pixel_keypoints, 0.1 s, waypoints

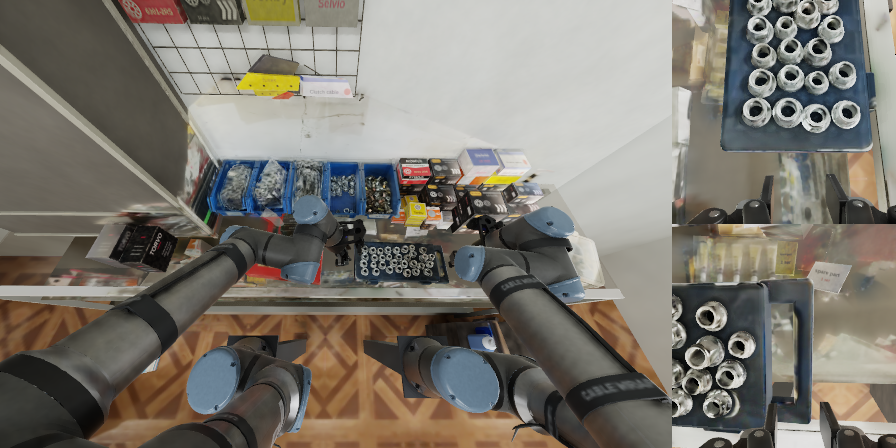R 414 138 713, -16 46 87, 99 10 13, 33. L 41 104 725, 33 44 83, -2 88 -47, 39. Camera 784, 1 -47 -88

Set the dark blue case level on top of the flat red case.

R641537533610554531621556528 L502529521514551531514543506
